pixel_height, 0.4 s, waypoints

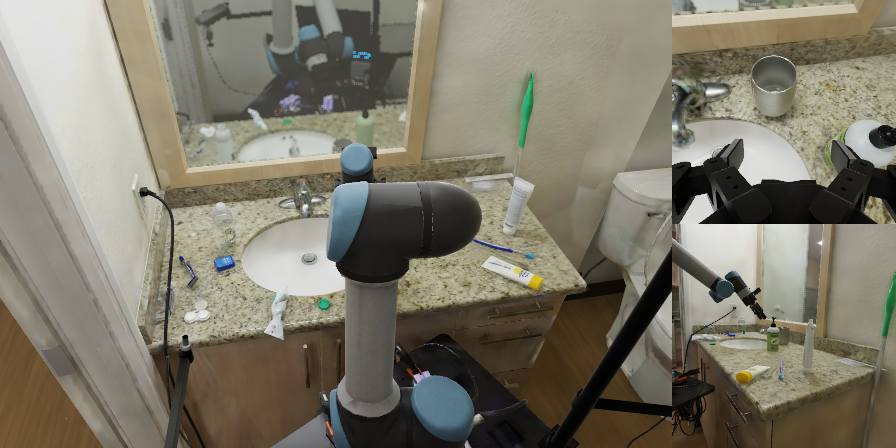R 74 826 1105, 10 79 61, 100 -7 -7, 85. Camera 995, 0 65 76, 100 0 0

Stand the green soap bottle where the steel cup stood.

R396209141531506504501
